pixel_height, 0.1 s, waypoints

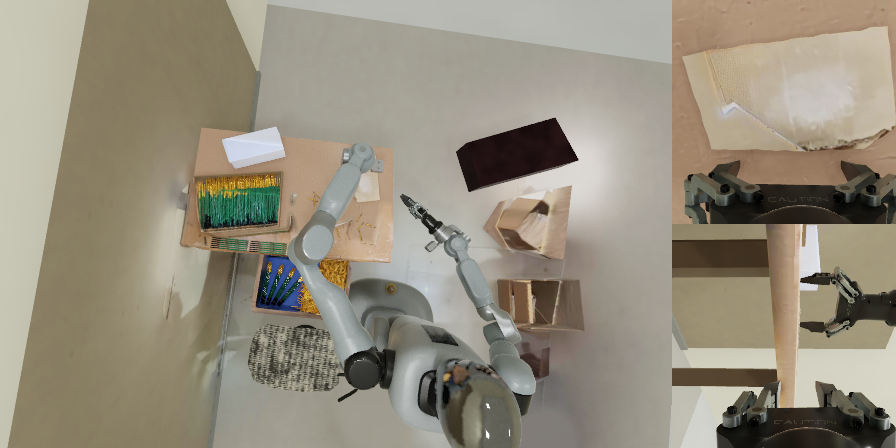R 276 1320 227, -72 0 70, 0 -100 0, 37. L 55 1319 308, -9 100 2, -7 1 -100, 101. Camera 1321, 0 100 9, 100 0 0

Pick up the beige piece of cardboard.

R403197001500500500499 L349178002500501500500
